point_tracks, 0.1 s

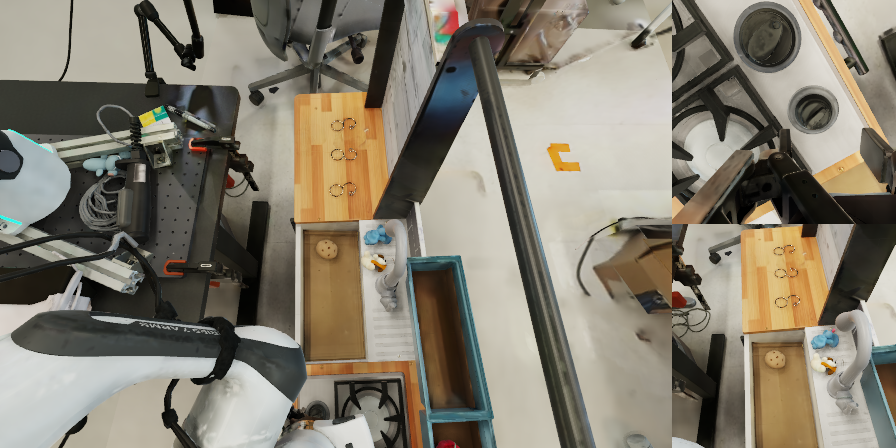R -38 359 565, 0 33 94, -87 -47 17, 55. Camera 849, 0 -33 -94
0: (309.2, 446.6, 0.451)
1: (332.9, 436.4, 0.558)
2: (296.9, 412.4, 0.571)

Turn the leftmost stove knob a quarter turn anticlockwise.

done
